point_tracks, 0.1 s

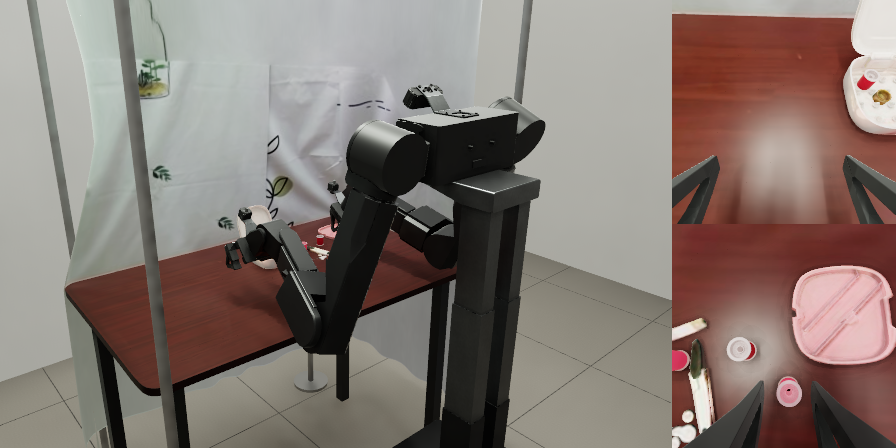R 8 10 1841, -36 64 68, 76 -22 61, 35. L -236 91 1542, -49 40 77, 77 -22 60, 97. Camera 699, 0 -94 -34
0: (353.3, 201.4, 1.760)
1: (331.9, 229.1, 1.824)
2: (345.2, 225.1, 1.858)
10: (263.9, 241.2, 1.449)
11: (264.4, 253.2, 1.577)
12: (225.9, 264.7, 1.506)

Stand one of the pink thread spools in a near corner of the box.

0: (353.8, 208.9, 1.770)
1: (333.0, 237.1, 1.832)
2: (346.5, 232.9, 1.866)
10: (264.0, 241.3, 1.449)
11: (264.9, 253.1, 1.578)
12: (225.4, 264.9, 1.505)
